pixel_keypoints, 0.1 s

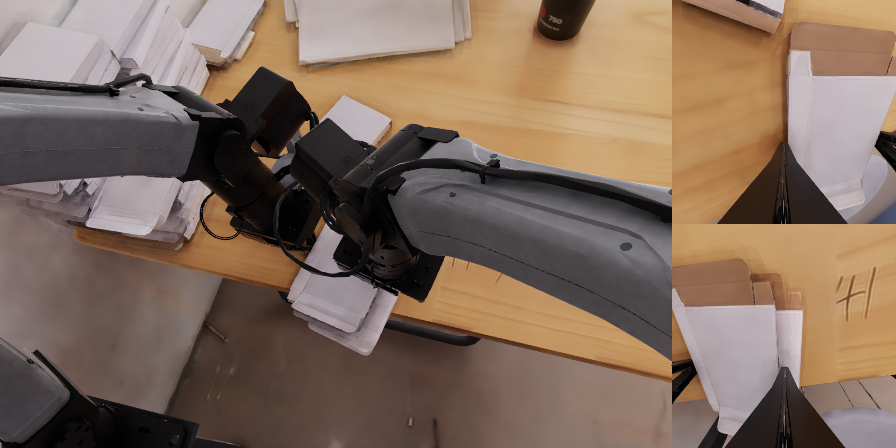R 64 57 562, 10 33 94, 89 40 -24, 0. L -36 24 609, 41 46 79, 82 20 -54, 0. Camera 558, -10 -46 -88

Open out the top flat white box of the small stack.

R543527518534564515549575516 L425460495482534492470529493
